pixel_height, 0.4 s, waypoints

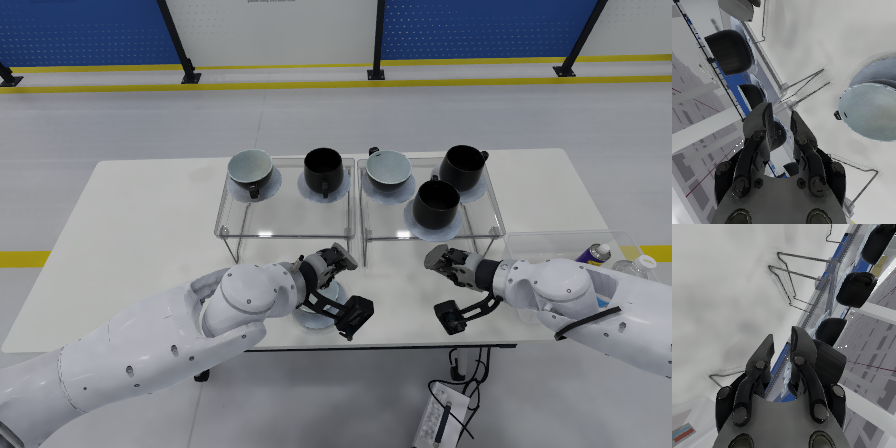R 188 638 347, -60 58 55, -50 -81 30, 22. L 5 581 319, 59 56 57, -49 82 -30, 21. Camera 780, -2 82 57, 100 2 0

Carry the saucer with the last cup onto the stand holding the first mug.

R372305063500501500500 L289303095499502501501
